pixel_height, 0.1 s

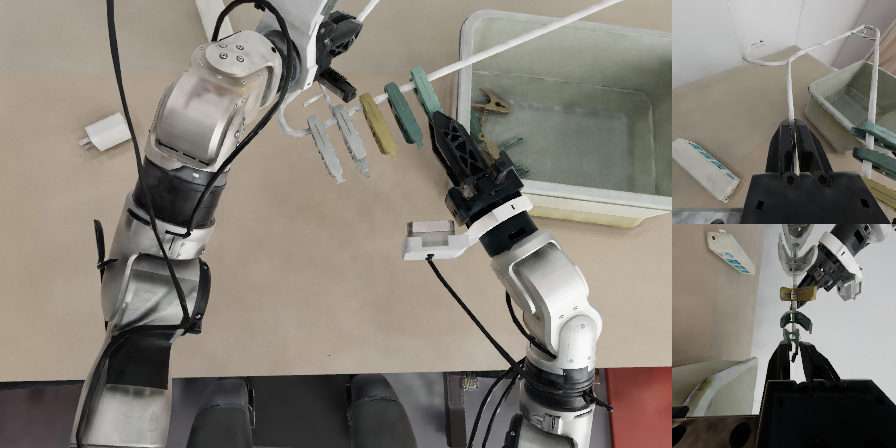R 118 494 220, -47 3 88, -13 -99 -4, 13. L 35 489 322, 60 48 64, 76 -7 -65, 6. Camera 701, 4 97 24, 100 -4 0

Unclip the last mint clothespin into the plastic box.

R450143208500500500493 L351024212500500500494
